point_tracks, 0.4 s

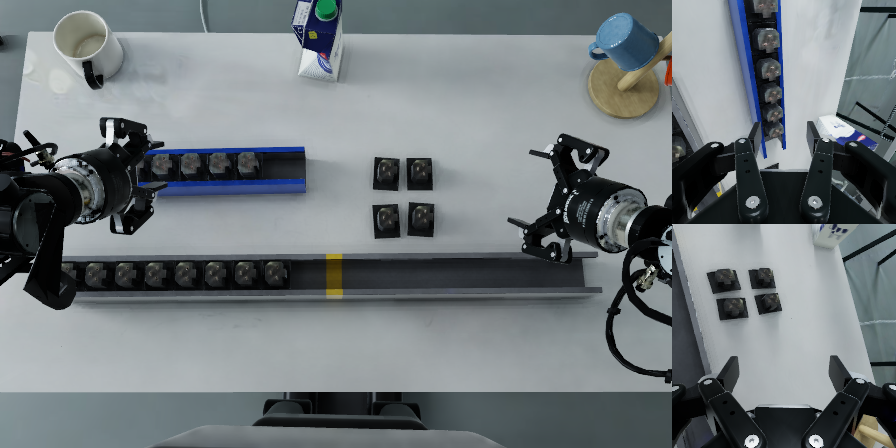R 245 -49 754, -36 -28 89, 25 -95 -19, 87. L -237 -78 759, 23 -26 94, 2 -96 -27, 51. Camera 904, 1 -23 -97
0: (592.5, 210.5, 0.647)
1: (510.4, 225.7, 0.764)
2: (536.5, 146.9, 0.744)
10: (100.4, 183.1, 0.647)
11: (154.5, 138.0, 0.749)
12: (158.3, 191.5, 0.769)

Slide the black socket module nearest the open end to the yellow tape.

0: (545.8, 219.2, 0.661)
1: (477.8, 251.5, 0.775)
2: (490.7, 172.3, 0.771)
10: (143.7, 200.1, 0.654)
11: (196.0, 169.8, 0.766)
12: (196.6, 222.5, 0.772)
